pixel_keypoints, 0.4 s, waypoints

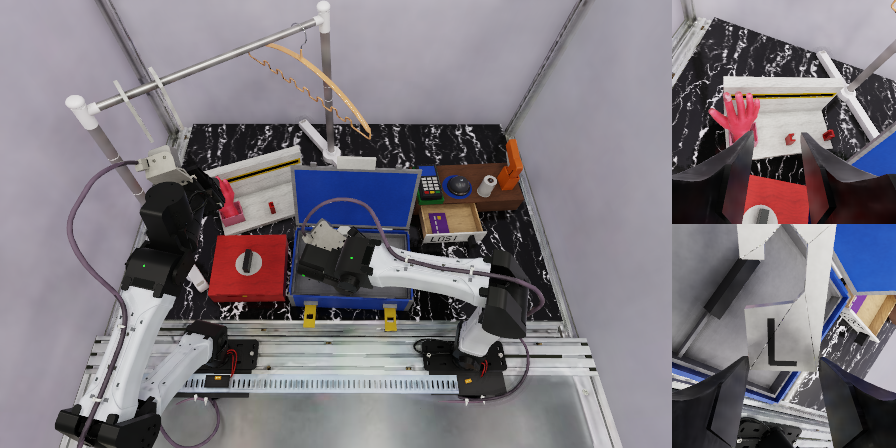R 73 91 860, 13 -19 97, 61 -76 -23, 57. L -276 -84 767, -11 -74 66, 95 -27 -15, 37. Camera 947, 0 -50 -86

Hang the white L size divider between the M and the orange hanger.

R498589519503553507508523486 L369498469398447501377471514
